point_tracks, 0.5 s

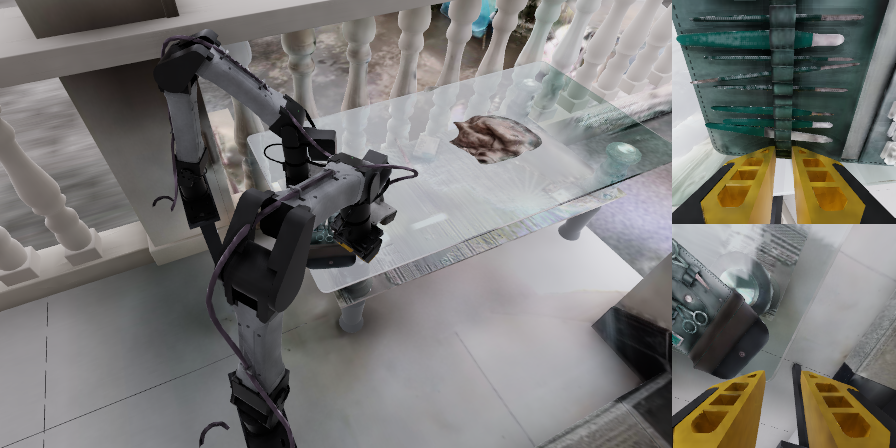R 48 57 861, 8 58 81, 75 50 -44, 29. L -93 -81 1086, 3 59 81, 12 80 -59, 12. Camera 791, 0 -65 -76
0: (355.7, 217.6, 0.764)
1: (349.6, 244.7, 0.872)
2: (367.1, 256.8, 0.851)
10: (296.8, 162.3, 0.989)
11: (302.1, 198.6, 1.076)
12: (301.3, 189.7, 1.095)

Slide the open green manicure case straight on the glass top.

0: (355.8, 217.4, 0.764)
1: (349.7, 244.6, 0.872)
2: (367.1, 256.6, 0.851)
10: (302.0, 179.5, 0.949)
11: (307.9, 214.9, 1.037)
12: (304.7, 209.7, 1.048)
